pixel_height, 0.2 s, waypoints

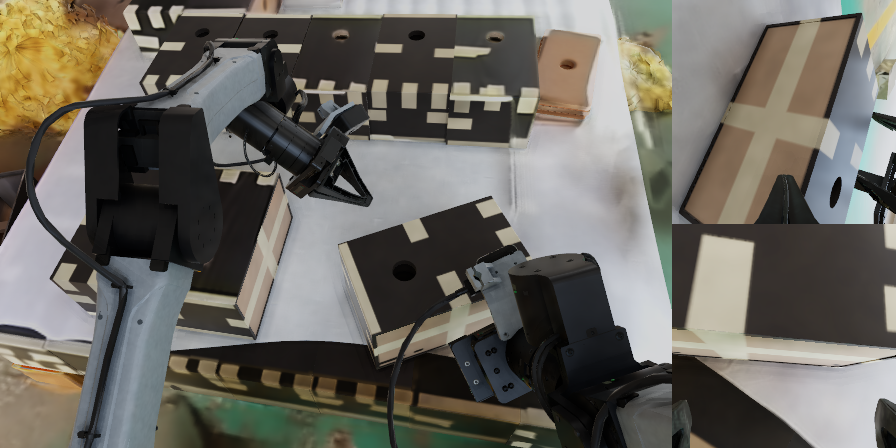R 127 552 238, -11 78 62, 92 -16 36, 89. L -25 533 427, 74 59 -31, 50 -80 -34, 0. Camera 659, -9 81 58, 99 11 0

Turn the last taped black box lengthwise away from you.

R477349079507509489501 L393218079490497500500
